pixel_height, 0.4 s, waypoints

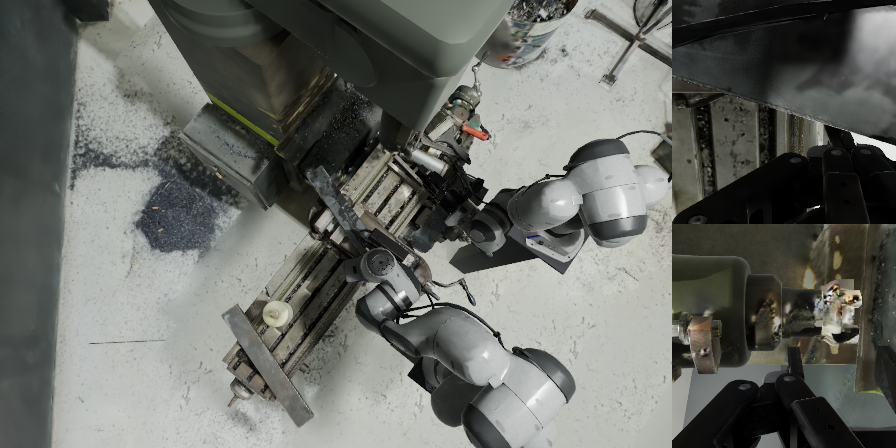R 277 1305 422, -68 0 73, 0 100 0, 46. L 108 1356 91, 0 100 -1, 79 -1 -61, 0. Camera 1410, 0 98 18, 100 0 0

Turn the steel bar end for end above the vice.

R421171105500500500501 L386264054500500500501
